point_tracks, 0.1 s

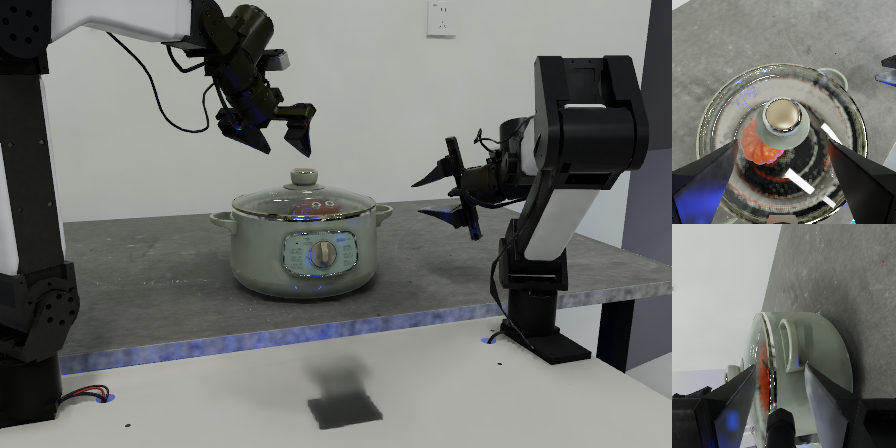R 140 -44 967, -77 13 63, 28 95 15, 38. L -78 -116 916, 38 56 74, 85 12 -52, 75. Camera 334, 0 -97 -24
0: (489.2, 184.6, 0.892)
1: (416.4, 180.2, 0.963)
2: (425.6, 214.0, 0.971)
10: (247.8, 94.1, 0.827)
11: (310.6, 151.3, 0.891)
12: (261.6, 148.0, 0.940)

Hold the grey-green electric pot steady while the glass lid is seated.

0: (491.4, 189.9, 0.887)
1: (417.5, 187.9, 0.957)
2: (427.3, 221.8, 0.963)
10: (245.9, 91.2, 0.822)
11: (309.0, 149.1, 0.887)
12: (259.5, 145.7, 0.936)
